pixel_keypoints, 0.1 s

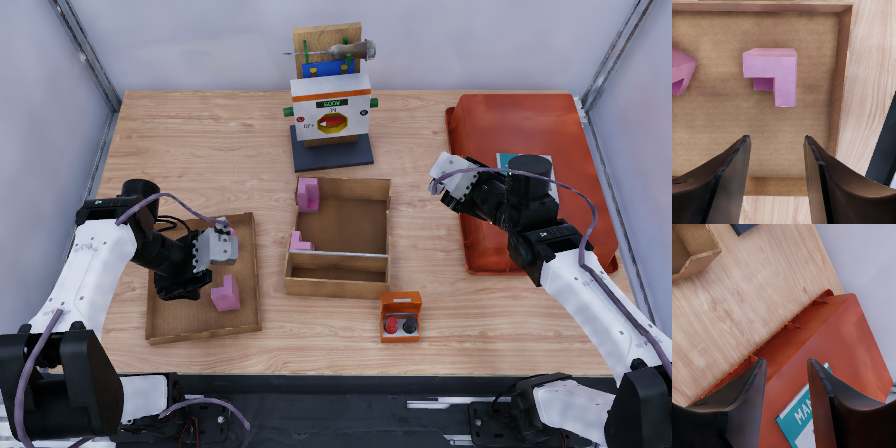R 226 -77 910, -44 -47 77, 47 -84 -25, 31. L -247 105 916, 49 38 79, 15 85 -51, 39. Camera 947, -1 -51 -86

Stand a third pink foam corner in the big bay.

R675481500619455501637414499 L315560511368619505368569509
